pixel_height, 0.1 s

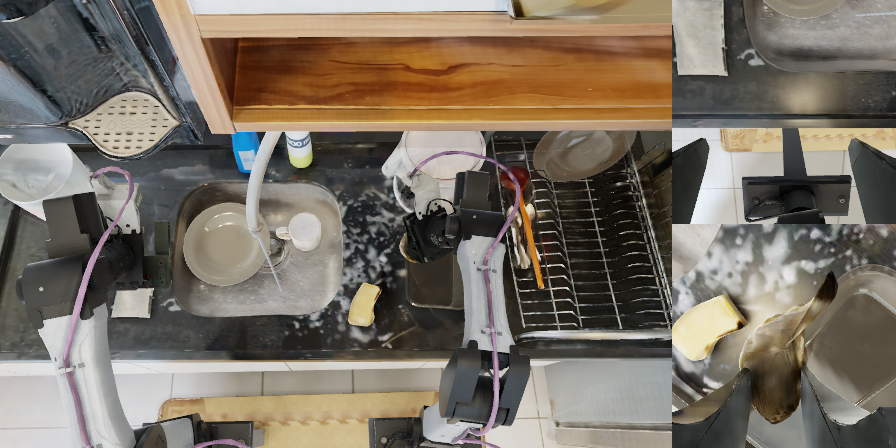R 158 967 327, -47 83 30, 79 24 56, 29. L -319 803 235, 1 88 48, 100 -2 1, 87. Camera 1291, 0 93 36, 100 0 0

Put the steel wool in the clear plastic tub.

R422250332504505500471 L142269488500500500500
